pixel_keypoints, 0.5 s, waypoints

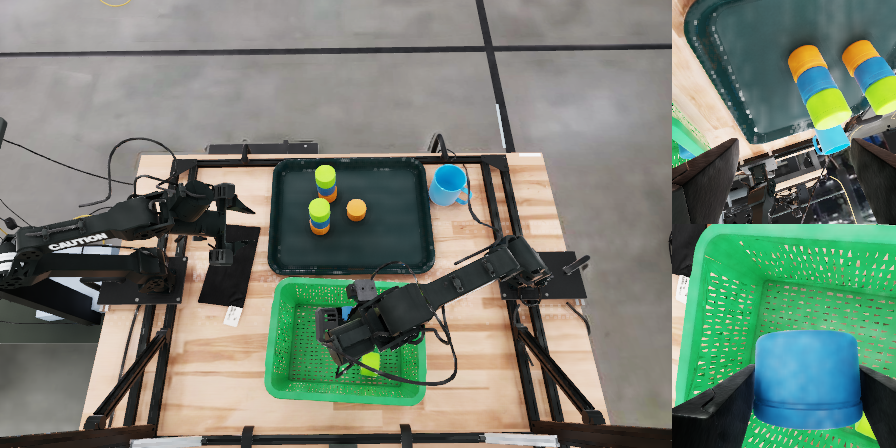R 23 202 835, -36 17 92, 93 1 36, 51. L -197 7 927, 70 8 71, 0 -99 11, 61. Camera 1036, -1 -42 -91

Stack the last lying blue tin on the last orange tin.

R524583571492583570514598553 L367498500416477500415533500
